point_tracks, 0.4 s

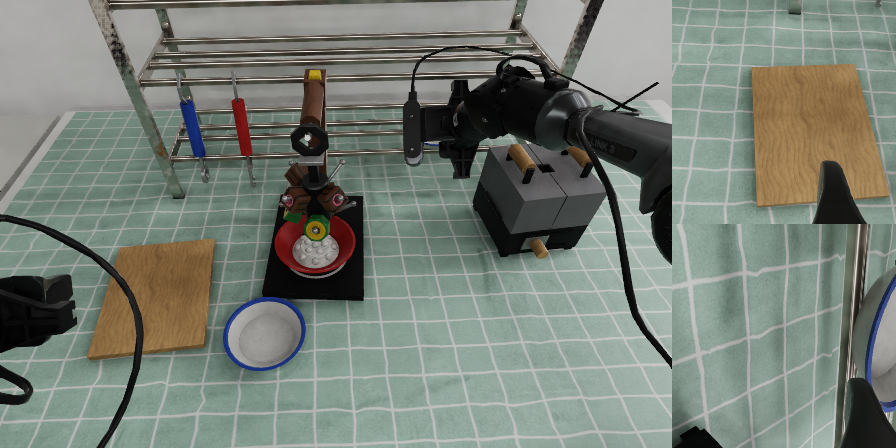R 178 -137 684, -1 -1 100, -3 -100 -1, 25. L -268 58 379, -2 -15 99, 100 -2 2, 34. Camera 528, -1 -69 -72
0: (470.8, 122.1, 0.564)
1: (446.5, 153.2, 0.684)
2: (445.7, 125.2, 0.683)
10: (-94.7, 347.9, 0.261)
11: (67.8, 287.9, 0.380)
12: (6.4, 289.4, 0.379)

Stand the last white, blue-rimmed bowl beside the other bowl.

0: (462.3, 132.7, 0.600)
1: (440.0, 158.6, 0.721)
2: (439.7, 131.4, 0.719)
10: (-94.6, 347.7, 0.261)
11: (68.3, 287.9, 0.380)
12: (5.9, 289.5, 0.379)
